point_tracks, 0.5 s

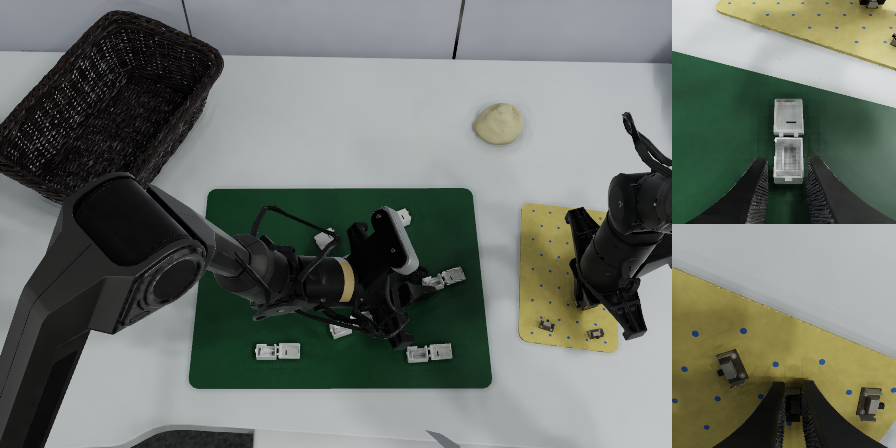R 311 90 927, 2 50 86, 27 83 -49, 10. L 107 74 936, 78 6 63, 32 82 -47, 21. Camera 866, -1 -50 -86
0: (617.7, 250.9, 0.823)
1: (583.1, 286.5, 0.934)
2: (593.5, 307.5, 0.919)
10: (348.3, 282.5, 0.861)
11: (428.3, 298.2, 0.926)
12: (415.9, 269.7, 0.946)

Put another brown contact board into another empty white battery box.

0: (559.3, 229.6, 0.806)
1: (530.4, 267.8, 0.917)
2: (539.0, 286.0, 0.905)
10: (348.6, 282.3, 0.861)
11: (427.2, 294.5, 0.929)
12: (417.6, 272.5, 0.944)
